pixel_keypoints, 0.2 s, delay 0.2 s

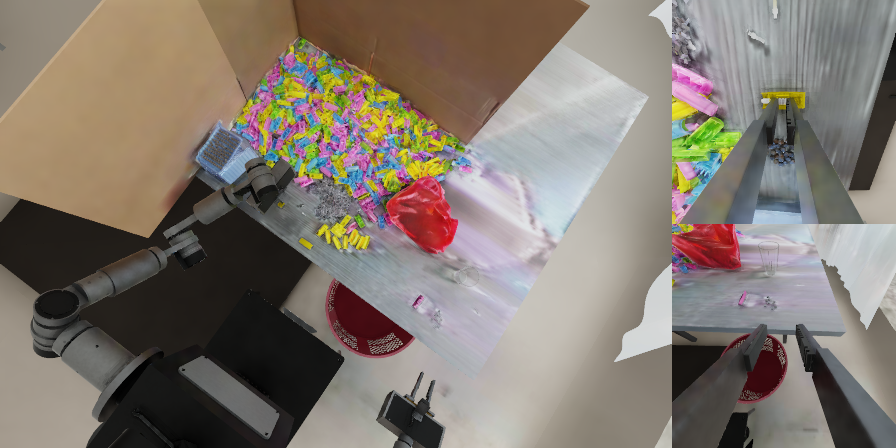R 254 439 1060, 46 -54 70, 82 56 -11, 31. L -177 -80 1239, 8 21 97, -60 79 -12, 8. Camera 1232, 0 -16 -99

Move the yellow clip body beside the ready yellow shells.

R576790500583726500597740500 L438446498443471497450456499
